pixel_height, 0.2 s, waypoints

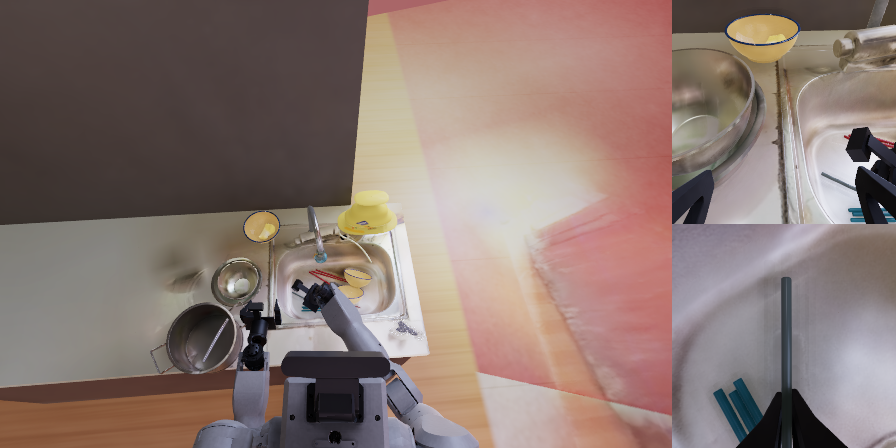R -100 1468 466, -38 91 18, 46 2 89, 6. L -243 1242 382, -1 37 93, 100 -1 2, 89. Camera 1496, 1 87 49, 100 -1 0

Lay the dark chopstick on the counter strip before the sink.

R311297053501492499494 L264303253500500500500
